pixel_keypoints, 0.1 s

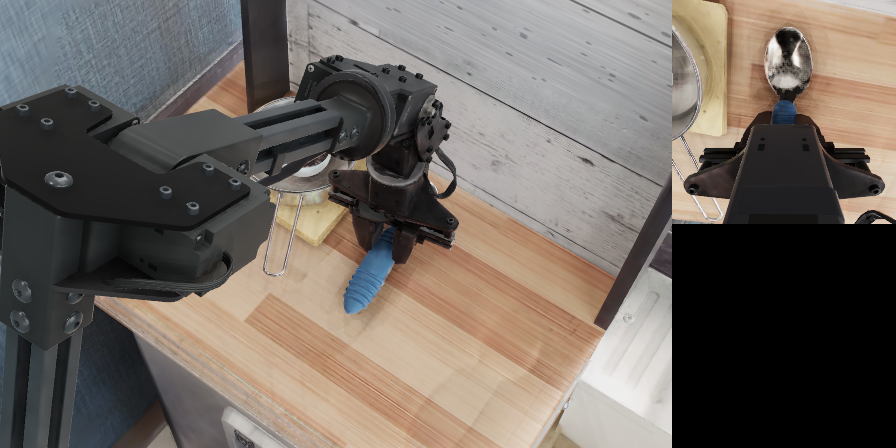R 40 12 703, 0 56 83, 89 37 -25, 21. Camera 620, 0 -55 -83

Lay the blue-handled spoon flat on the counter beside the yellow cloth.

R554375512537512507560526515
